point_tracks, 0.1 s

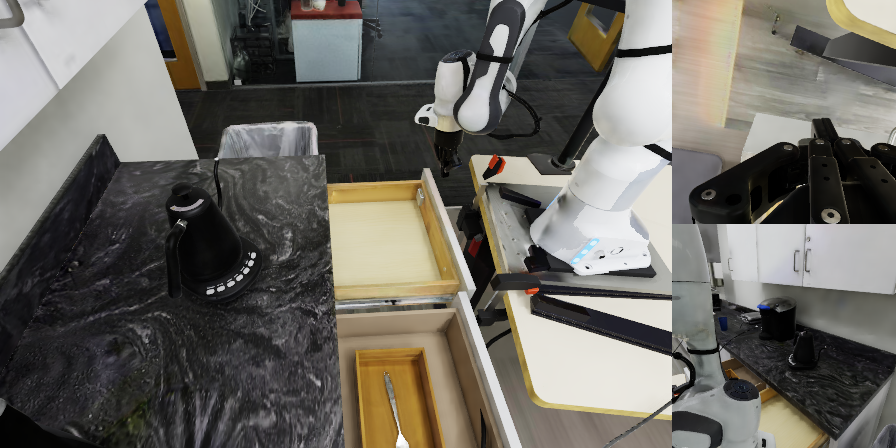R 327 -153 1051, 15 67 73, 23 69 -68, 1. Camera 847, 0 -68 -74
0: (448.4, 139.0, 0.963)
1: (443.6, 170.9, 1.058)
2: (446.8, 175.1, 1.043)

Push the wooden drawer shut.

0: (444.5, 153.2, 1.000)
1: (439.2, 182.7, 1.095)
2: (441.6, 187.0, 1.081)
